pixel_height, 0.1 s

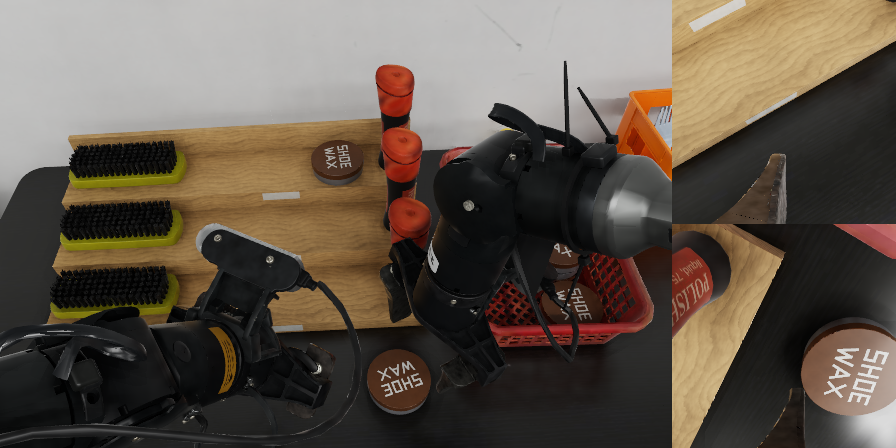R 65 489 271, -15 99 2, 47 9 -88, 75. L -69 456 255, 29 80 52, 87 1 -50, 82. Camera 569, -3 75 66, 100 4 0

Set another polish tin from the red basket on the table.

R464316103510500497499 L331342106501507499501
